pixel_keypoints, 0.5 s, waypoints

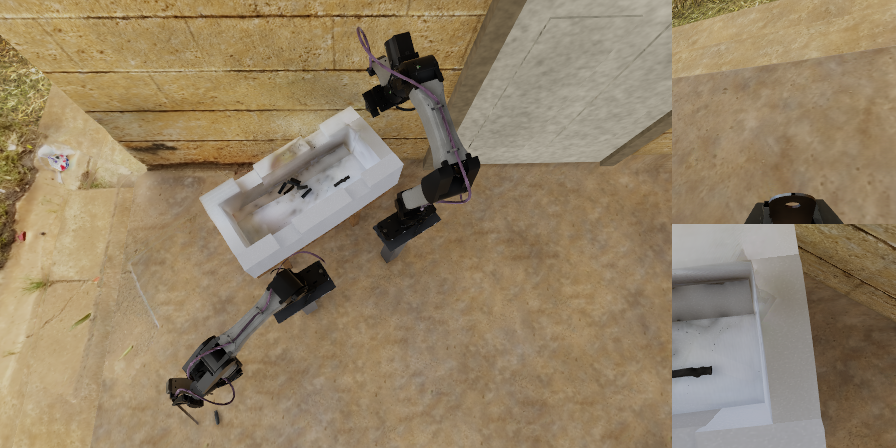R 131 -347 1003, -22 -8 97, 87 -48 15, 87. L -544 602 1212, -85 50 15, -29 -69 66, 11. Camera 1585, 0 -32 -95

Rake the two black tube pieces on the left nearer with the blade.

R562298500529330499563304500 L369741496341758494341768500
